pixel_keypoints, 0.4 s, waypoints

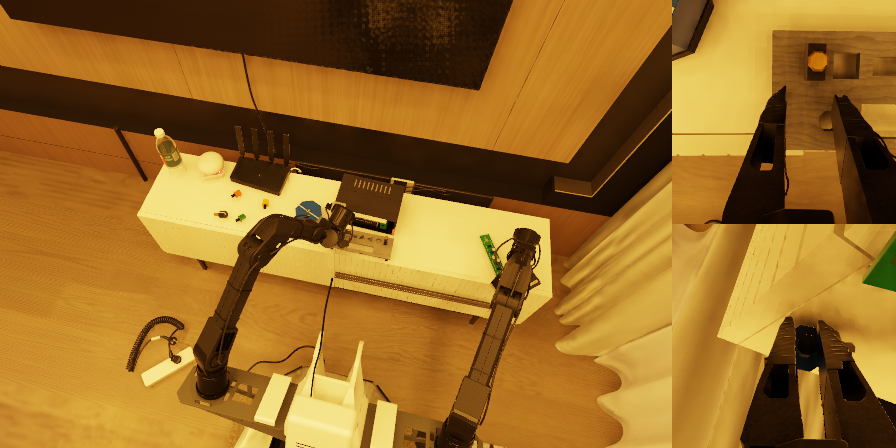R 615 185 1406, 48 46 75, -31 -71 63, 10. L 2 32 1433, 12 -5 99, 97 22 -11, 22. Camera 1320, 1 -51 -86

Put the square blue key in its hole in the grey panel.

R683565500691589502688582498 L496516492509513492493508493
